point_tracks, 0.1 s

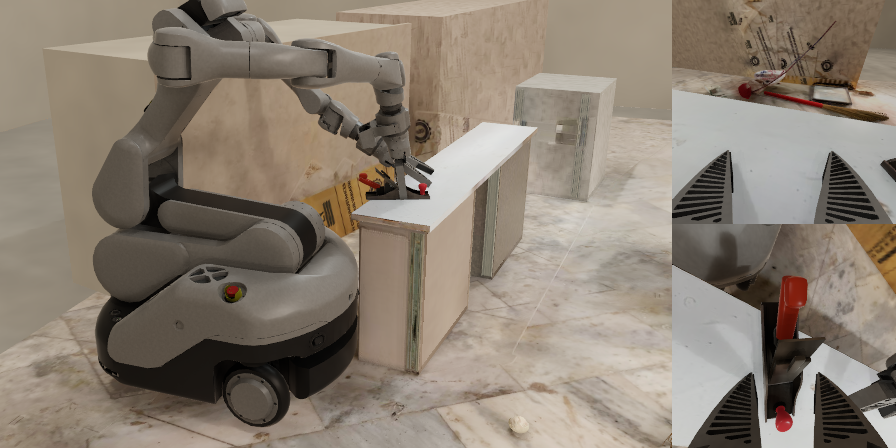R 182 -103 2092, 16 81 56, -4 -56 83, 79. L 277 -140 2242, 84 54 4, -17 34 -93, 119. Camera 1090, 0 -94 -34
0: (396.3, 149.4, 2.024)
1: (403.5, 196.3, 2.051)
2: (399.4, 177.8, 2.133)
10: (395.3, 155.2, 2.238)
11: (427.6, 183.7, 2.178)
12: (430.5, 170.7, 2.306)

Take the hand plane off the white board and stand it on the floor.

0: (395.9, 151.0, 2.025)
1: (402.9, 198.0, 2.051)
2: (398.8, 179.2, 2.134)
10: (394.2, 156.6, 2.240)
11: (426.1, 185.7, 2.181)
12: (429.1, 172.4, 2.309)
